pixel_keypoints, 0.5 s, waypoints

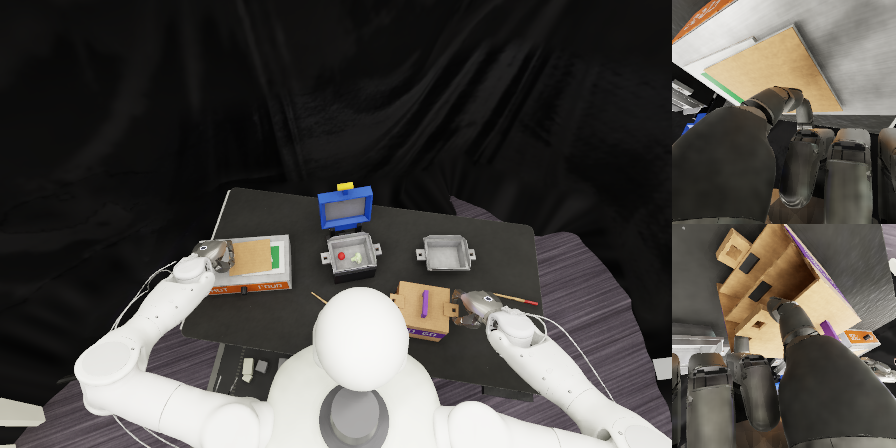R 363 263 1113, -27 42 86, -17 86 -48, 37, tips -44 -75 204, -42 -125 202, -23 -72 106, -6 -78 95, 15 -80 89. L -338 112 1219, 25 32 91, -33 -86 40, 0, tips -37 95 191, -37 102 192, -18 76 104, 0 81 93, 21 83 87. Camera 1243, 0 -48 -88

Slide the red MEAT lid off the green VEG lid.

R643615500619625492619635508t500500500i500500500 L381540517400549515401557515
